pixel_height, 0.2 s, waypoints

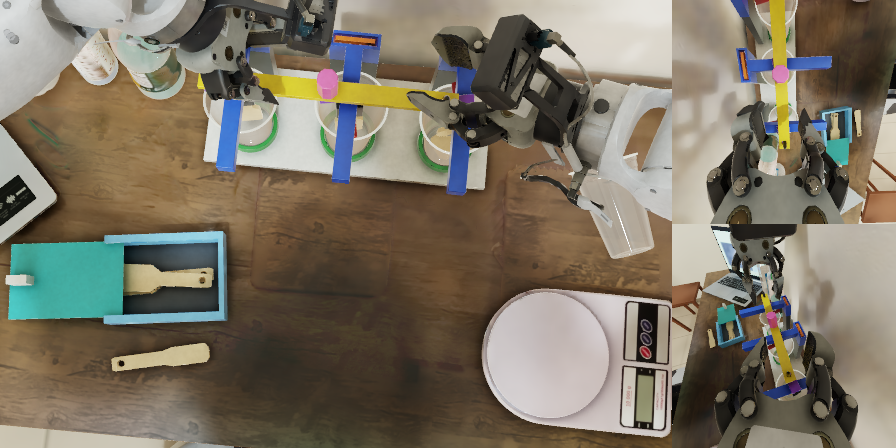R 85 745 265, -88 27 39, 41 0 91, 51. L -64 778 276, 47 88 -7, -14 0 -99, 43. Camera 1007, 0 99 16, 100 0 0

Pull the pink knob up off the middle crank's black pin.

R428071262500500500499 L270073222500500500502
